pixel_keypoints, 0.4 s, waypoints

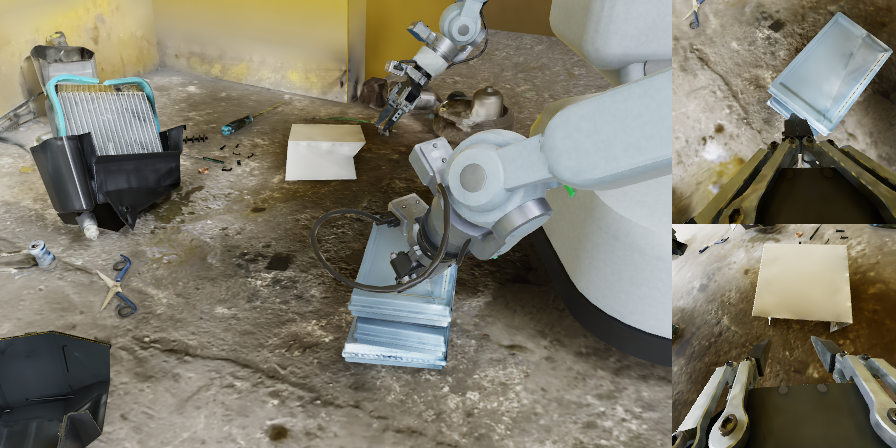R 111 -236 1519, -60 78 15, -20 -34 92, 60. L 87 89 868, -23 46 86, 87 -30 40, 0. Camera 691, 0 -85 -52

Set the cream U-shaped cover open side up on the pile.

R576289525545350530541343526 L595541500569593500557600500
